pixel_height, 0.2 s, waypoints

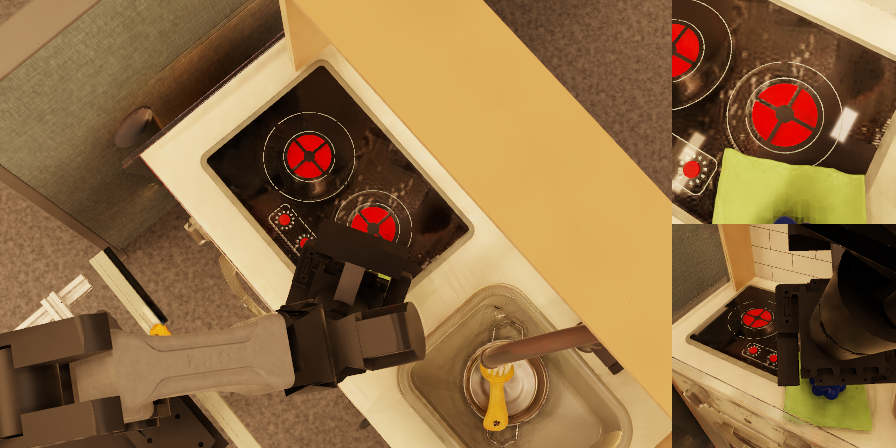R 1 1253 120, 18 81 55, 94 1 -33, 67. Camera 1344, -1 99 17, 100 1 0

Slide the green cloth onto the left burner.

R347304077500502499501
